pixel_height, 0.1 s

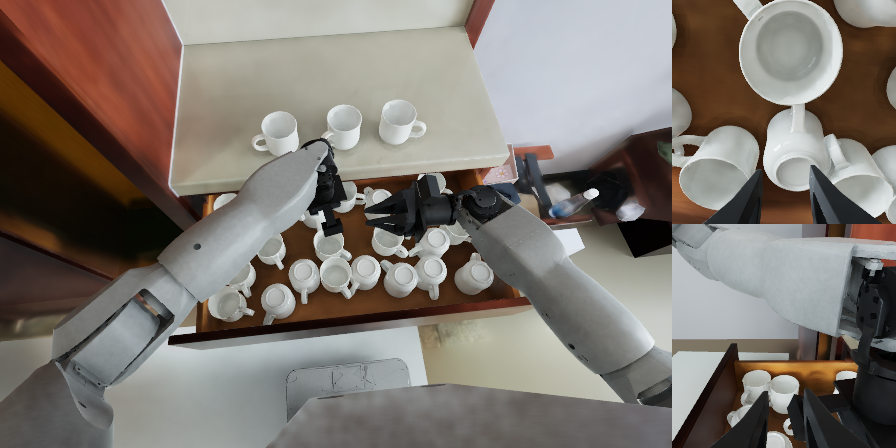R 70 571 268, -99 -1 -10, -10 0 99, 21. L -29 742 367, 1 100 1, -96 1 -28, 29. Base. Head -6 66. Camera 897, 0 92 40, 100 0 0

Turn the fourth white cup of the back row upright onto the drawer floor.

R371217326500500500502 L322211143499499500501 B500500499
